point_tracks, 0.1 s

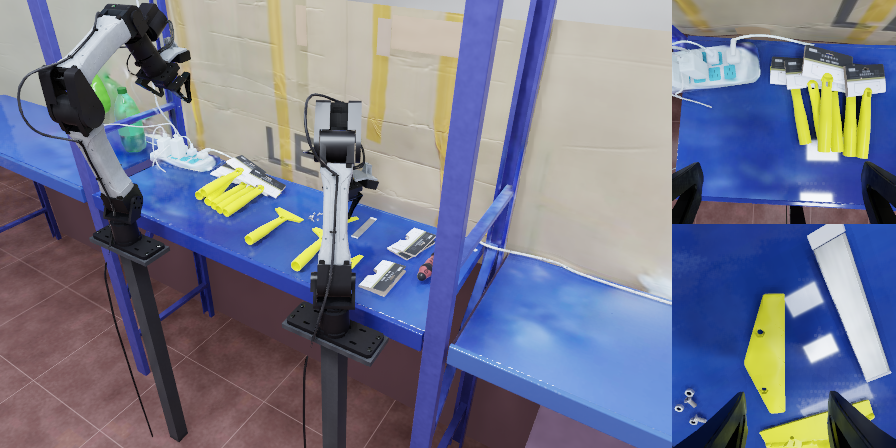R 17 -36 1368, 2 84 54, 52 45 -72, 49. L -434 -346 1366, 23 52 82, 87 27 -41, 97. Camera 749, 0 -84 -54
0: (341.7, 170.2, 1.303)
1: (335.7, 204.9, 1.393)
2: (349.5, 216.1, 1.343)
10: (149.6, 59.6, 1.267)
11: (190.1, 98.3, 1.341)
12: (157.6, 91.2, 1.390)

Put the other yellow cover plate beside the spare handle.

0: (340.2, 172.3, 1.315)
1: (334.8, 206.6, 1.405)
2: (348.3, 217.7, 1.355)
10: (151.3, 60.5, 1.273)
11: (191.8, 99.3, 1.344)
12: (160.2, 92.4, 1.396)
